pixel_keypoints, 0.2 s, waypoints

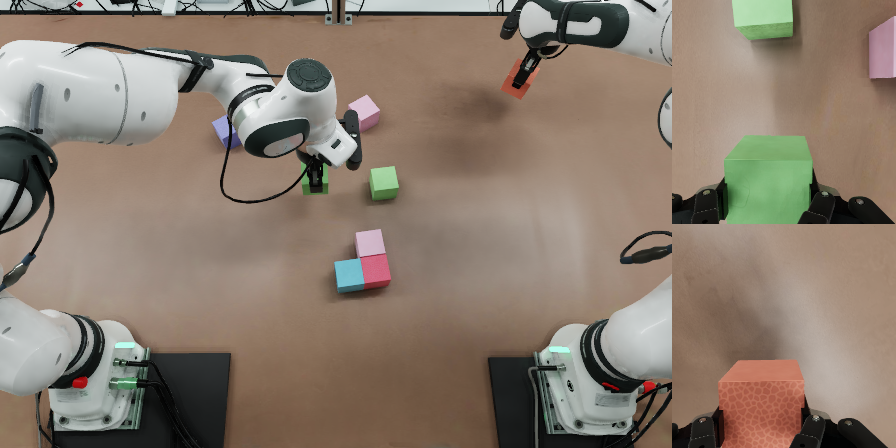R 472 -374 1113, -1 35 94, 54 -79 30, 57. L -47 -111 1010, -1 35 94, 6 93 -35, 59. Camera 1022, 0 -36 -93

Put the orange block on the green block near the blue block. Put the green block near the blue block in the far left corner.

R703229455679291464686277454 L483406465486458474484435461
